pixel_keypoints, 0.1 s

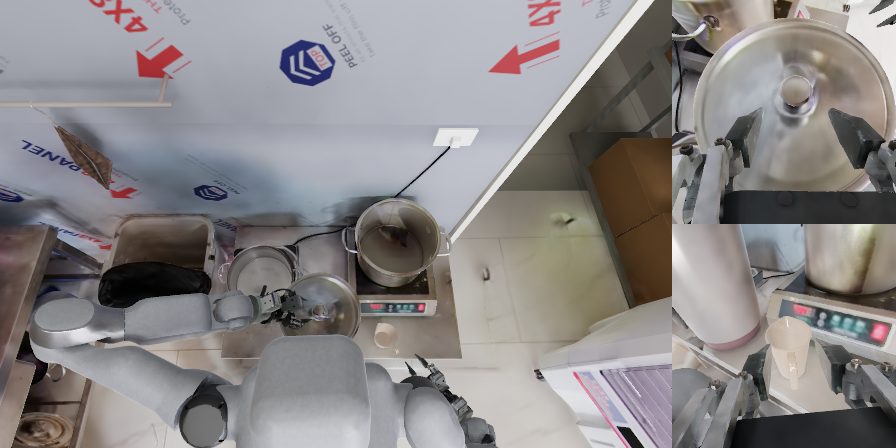R 270 484 1292, -52 -49 70, 82 -51 25, 44. L -92 278 1170, 59 17 79, 28 87 -40, 61. Camera 1594, 2 -42 -91

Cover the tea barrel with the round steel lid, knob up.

R599743500567712499583694501 L435621479466641479459599482
